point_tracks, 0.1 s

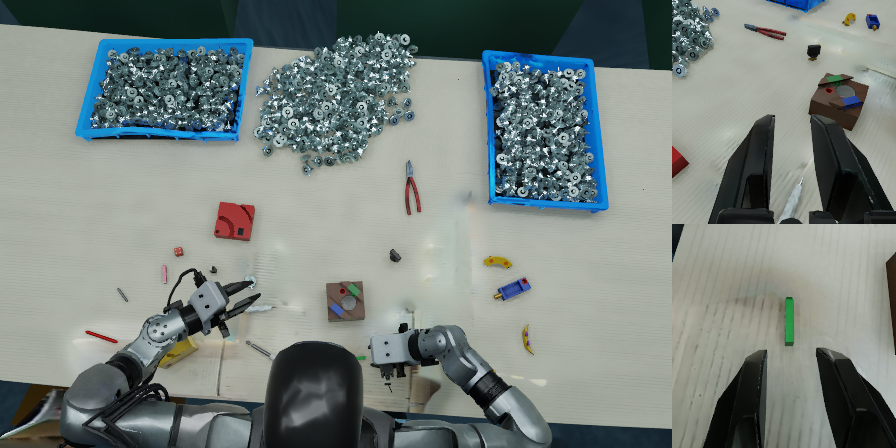R 74 252 1105, -67 29 68, -9 -95 31, 26. L -149 119 1019, 81 -36 47, 51 82 -26, 21. Camera 1158, 1 -31 -95
0: (423.2, 346.0, 1.023)
1: (376.0, 367.6, 1.098)
2: (373.2, 343.0, 1.112)
10: (188.5, 320.6, 0.963)
11: (257.0, 301.0, 1.014)
12: (246.2, 281.6, 1.025)

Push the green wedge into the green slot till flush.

0: (419.0, 347.0, 1.033)
1: (372.7, 368.1, 1.108)
2: (370.2, 344.2, 1.122)
10: (187.7, 321.0, 0.964)
11: (256.0, 301.6, 1.016)
12: (245.2, 282.2, 1.026)
